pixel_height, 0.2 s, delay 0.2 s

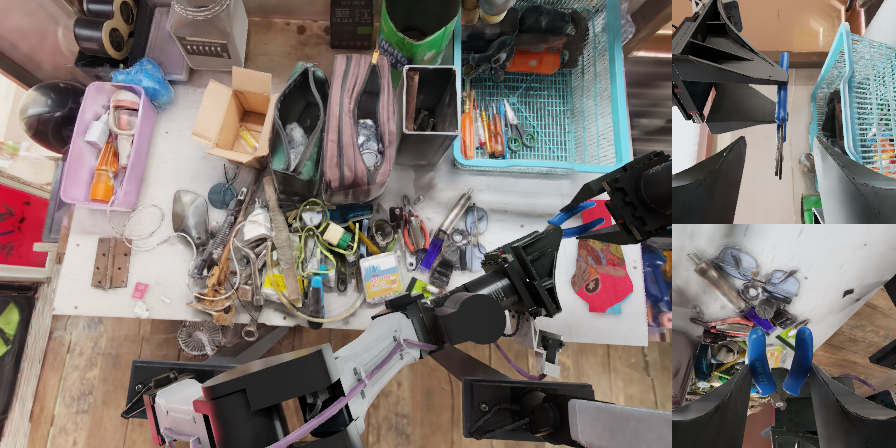R 353 488 94, -1 100 -3, 41 -2 -91, 43. L 302 494 65, 91 -2 42, 1 100 1, 50. Camera 706, -2 98 18, 100 2 0

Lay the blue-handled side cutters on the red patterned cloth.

R583220219501500499457 L544240211500500500511
